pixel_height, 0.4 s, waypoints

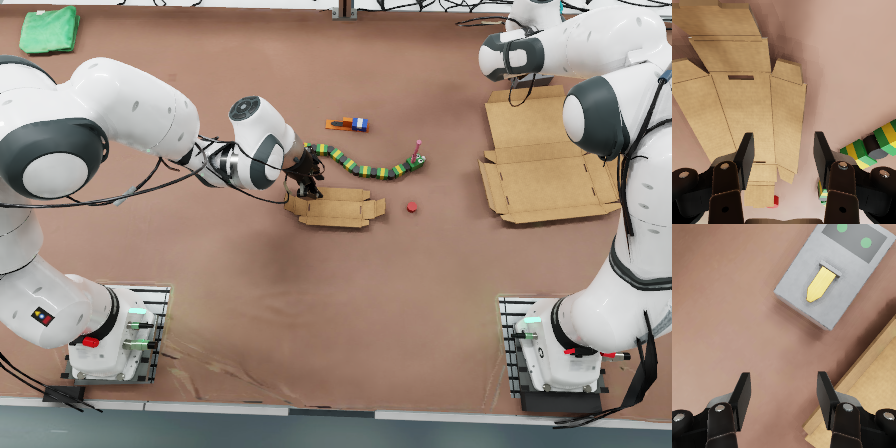R 467 1009 838, 14 96 23, 70 7 -71, 56. L -51 1037 489, 37 93 -4, 6 2 100, 50. Camera 1094, -1 94 35, 100 1 0

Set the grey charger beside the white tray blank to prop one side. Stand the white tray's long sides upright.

R532063075494557497501 L320187056500500500499
